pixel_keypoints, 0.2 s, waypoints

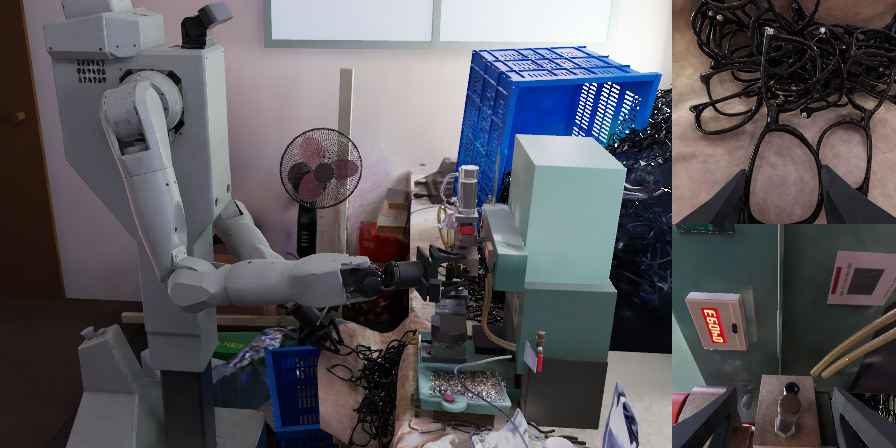R 269 100 1528, 98 -7 18, 0 94 34, 59. L 4 319 1851, 70 71 7, -25 34 -91, 47. Camera 927, 0 -94 -34

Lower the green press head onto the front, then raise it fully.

R570576500624542499622596501 L469640500498696504504681496
